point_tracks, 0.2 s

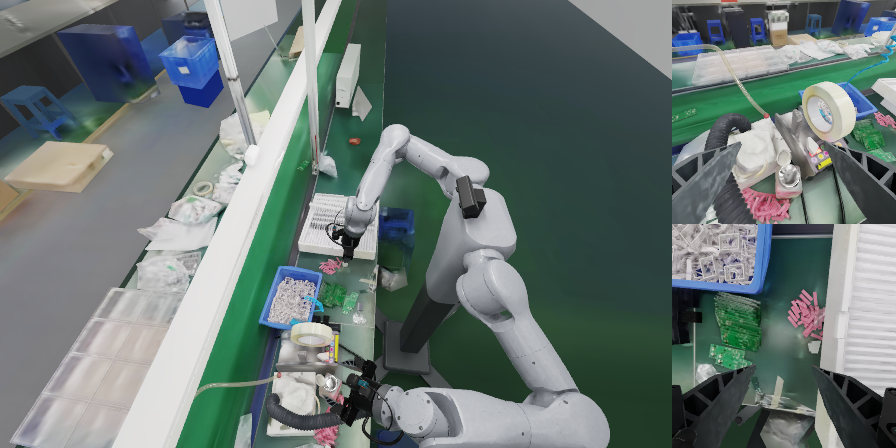R 39 124 1149, -16 67 72, 8 -72 69, 53. L -3 399 744, -70 8 71, 47 -69 55, 78. Camera 1117, 0 -63 -77
0: (352.0, 236.0, 1.063)
1: (345.3, 263.2, 1.124)
2: (346.4, 248.5, 1.174)
10: (371.9, 396.8, 0.658)
11: (343.7, 362.5, 0.770)
12: (325.2, 400.6, 0.717)

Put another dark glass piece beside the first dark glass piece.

0: (343.5, 222.6, 1.094)
1: (336.4, 249.9, 1.153)
2: (338.1, 236.2, 1.205)
